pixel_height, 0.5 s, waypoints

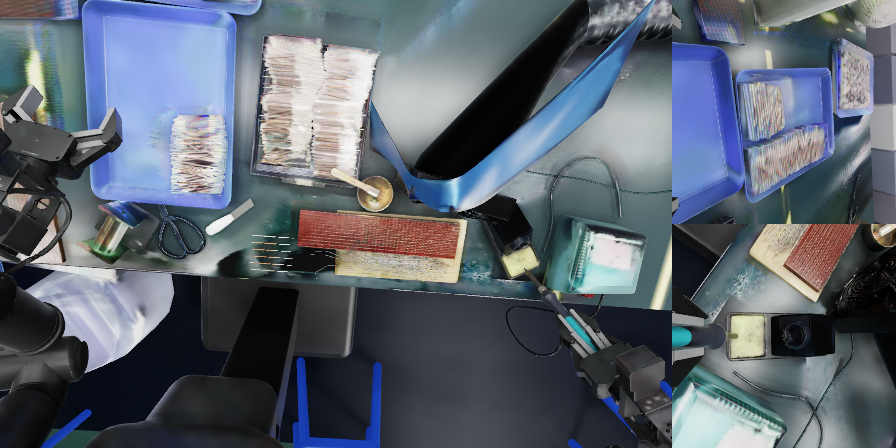R 416 636 -343, -20 91 37, 89 1 46, 17. L -361 604 36, 22 59 77, 96 -2 -27, 107. Camera 797, 1 97 -25, 100 -1 0

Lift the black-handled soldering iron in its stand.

R571325159500500500483
